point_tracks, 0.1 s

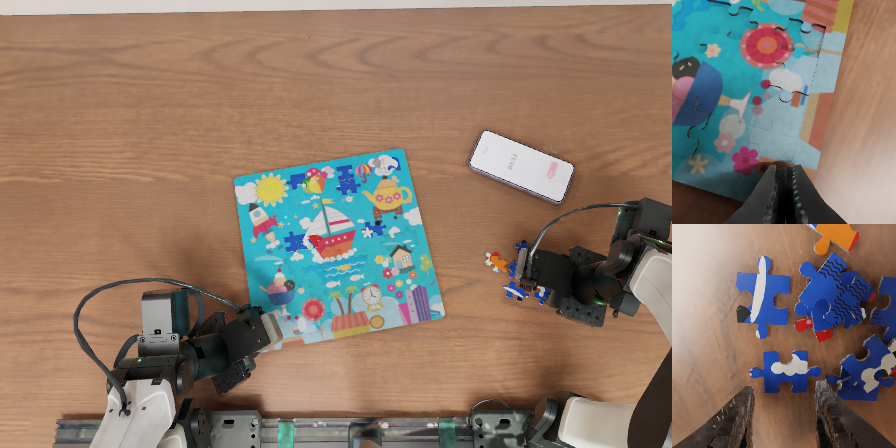R 341 106 872, -15 22 96, 31 -91 26, 33. L -113 180 860, 61 -2 79, 43 85 -31, 0. Camera 890, -2 -33 -95
0: (601.4, 282.5, 0.756)
1: (551.2, 308.0, 0.865)
2: (558.3, 276.0, 0.879)
10: (199.6, 358.1, 0.764)
11: (264.7, 347.4, 0.856)
12: (259.6, 335.5, 0.863)

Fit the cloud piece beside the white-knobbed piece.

0: (601.3, 283.1, 0.758)
1: (551.4, 308.1, 0.867)
2: (558.5, 276.0, 0.881)
10: (199.4, 363.7, 0.768)
11: (262.0, 355.3, 0.863)
12: (256.9, 343.6, 0.869)
